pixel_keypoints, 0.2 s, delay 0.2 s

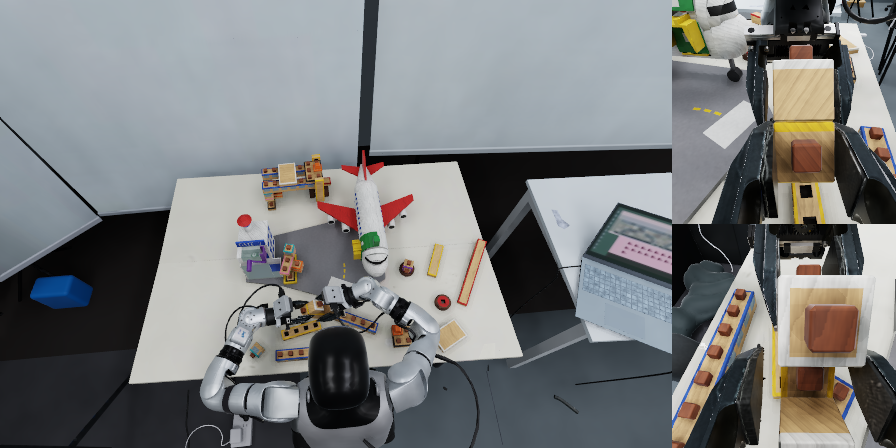R -55 261 1056, -85 44 29, -26 -82 51, 51. L -78 255 1040, 94 -8 33, 25 83 -50, 31. Camera 1153, -2 -52 -85

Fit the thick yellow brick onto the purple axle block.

R522599484490642483484604489 L434638500476638503472619497
